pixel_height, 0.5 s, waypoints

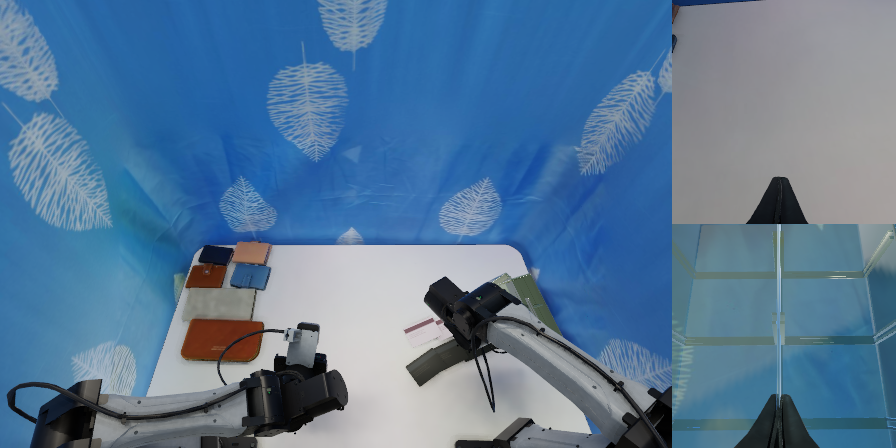R 366 654 299, 81 41 42, -29 -33 90, 2. L -78 737 256, 9 58 81, 99 1 -11, 0. Camera 864, -2 78 63, 100 2 0

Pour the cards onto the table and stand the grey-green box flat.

R529306209494493519498 L308347127501501500500
